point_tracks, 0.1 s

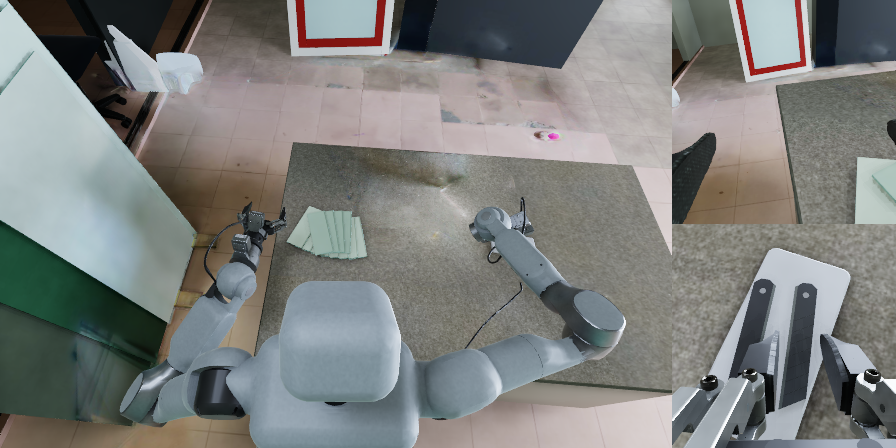R 616 74 1268, 58 28 77, 25 83 -49, 30. L -210 -61 1155, 15 -69 71, 99 15 -6, 100. Camera 1149, 2 -52 -86
0: (508.1, 236.6, 1.176)
1: (512.3, 239.4, 1.280)
2: (519.4, 252.0, 1.255)
10: (257.1, 231.6, 1.070)
11: (287.5, 207.4, 1.152)
12: (249.9, 201.8, 1.159)

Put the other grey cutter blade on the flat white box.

0: (510.1, 229.8, 1.132)
1: (511.7, 228.3, 1.246)
2: (525.0, 251.8, 1.200)
